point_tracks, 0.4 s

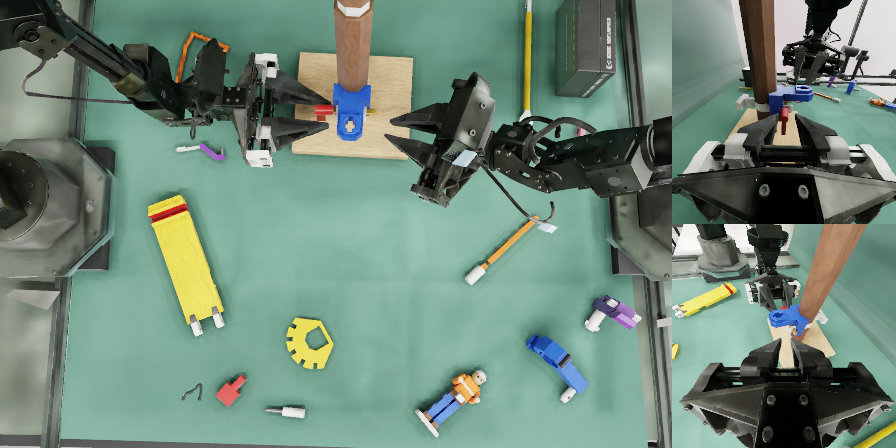R 78 -123 709, -79 -29 54, 37 -93 5, 15. L -24 -154 745, 100 4 -3, -4 98 -21, 26. Camera 795, -3 -17 -98
0: (480.7, 150.2, 0.644)
1: (390.4, 142.8, 0.708)
2: (400.3, 118.0, 0.710)
10: (232.3, 109.7, 0.749)
11: (317.6, 128.4, 0.741)
12: (319.3, 97.1, 0.750)

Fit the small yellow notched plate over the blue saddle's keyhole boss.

0: (480.7, 150.0, 0.644)
1: (390.5, 142.6, 0.708)
2: (400.3, 118.2, 0.710)
10: (208.5, 108.9, 0.722)
11: (295.2, 148.4, 0.714)
12: (300.4, 80.9, 0.728)
